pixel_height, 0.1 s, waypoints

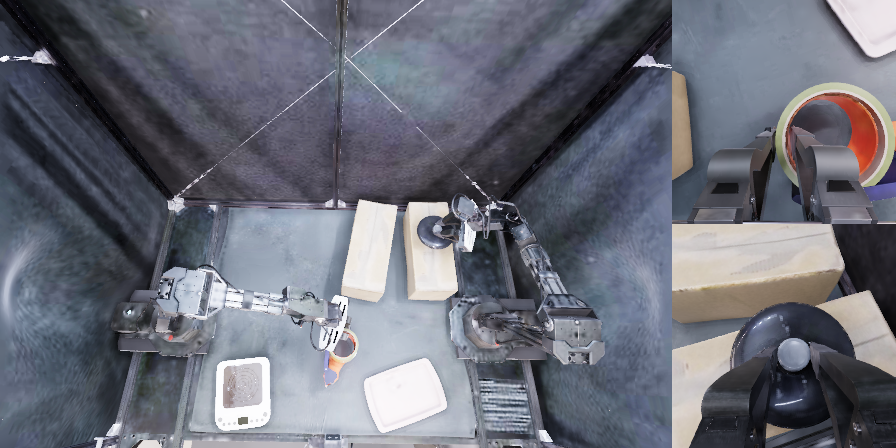R 329 943 434, -72 67 21, 29 1 96, 25. L 52 1073 149, 31 95 -9, -29 0 -96, 11. Camera 1143, 2 90 43, 100 -2 0

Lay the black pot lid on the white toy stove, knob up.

R438229201501499500475 L347332070500500499489
